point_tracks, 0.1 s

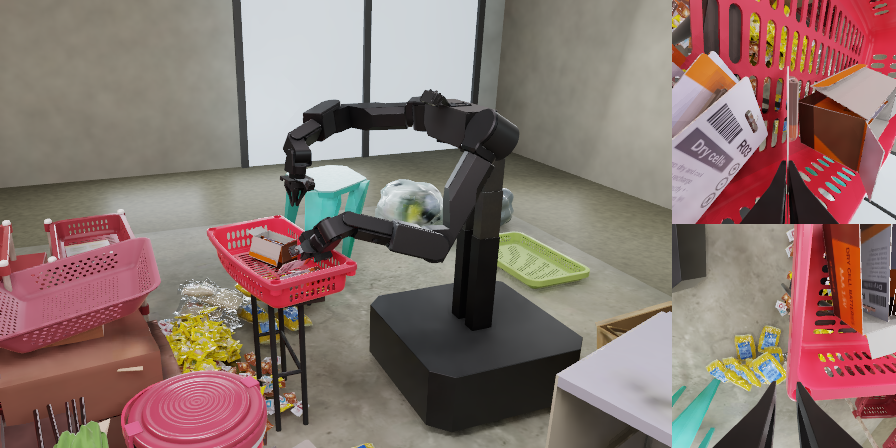R -142 -73 2076, -11 94 32, -85 8 -53, 15. L -99 105 1875, -49 50 71, -46 -85 28, 2. Camera 797, 0 -94 -34
0: (298.0, 169.0, 2.038)
1: (299.3, 202.5, 2.085)
2: (290.2, 203.1, 2.067)
10: (322.5, 239.3, 1.789)
11: (302.5, 254.8, 1.878)
12: (305.6, 260.8, 1.872)

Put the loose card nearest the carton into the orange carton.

0: (298.0, 169.0, 2.038)
1: (299.4, 202.5, 2.086)
2: (290.2, 203.1, 2.067)
10: (324.1, 224.6, 1.767)
11: (302.2, 241.3, 1.851)
12: (304.9, 247.0, 1.845)
